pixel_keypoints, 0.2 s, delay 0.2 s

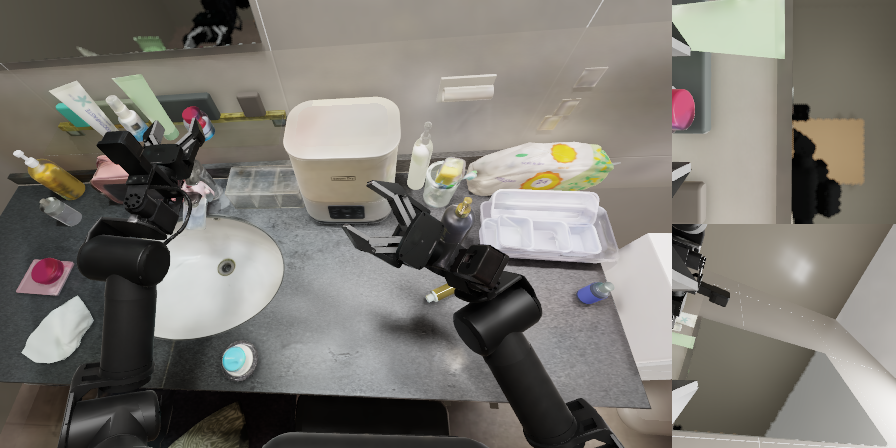R 37 -26 463, -84 -51 -19, 50 -86 10, 67. L -330 -207 660, 1 -90 44, 99 -3 -10, 75. Camera 792, -10 -46 -88

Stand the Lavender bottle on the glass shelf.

R596539528520512534551439542 L329423499367350499321355500
